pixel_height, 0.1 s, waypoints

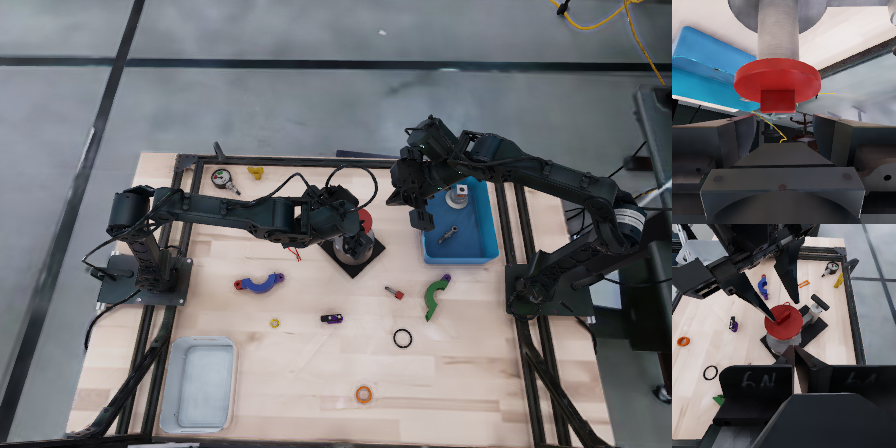R 126 796 421, -62 78 -4, -6 0 100, 0. L 41 828 403, 55 66 52, -68 0 73, 47. Camera 1031, 1 91 42, 100 -1 0

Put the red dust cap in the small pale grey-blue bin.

R392202235500500500500 L353217199501500501499
